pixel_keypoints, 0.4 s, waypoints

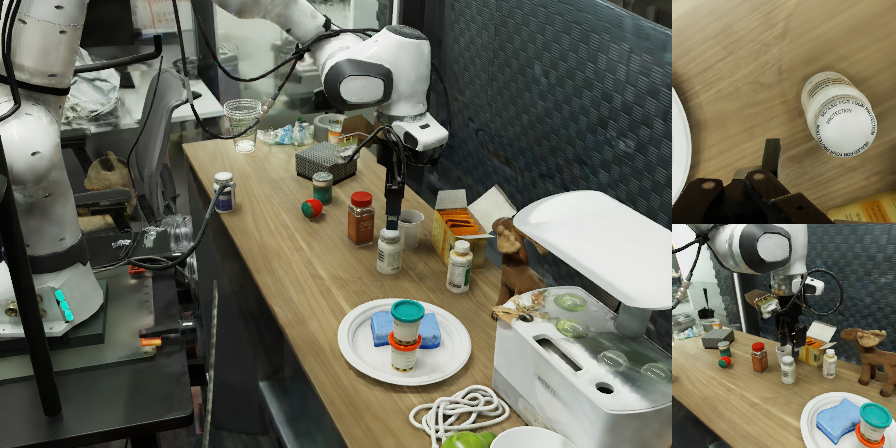R 105 -13 1275, -3 86 52, 10 -51 85, 65. Camera 745, 1 -87 -50

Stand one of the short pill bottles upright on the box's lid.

R559407515553512510556478514
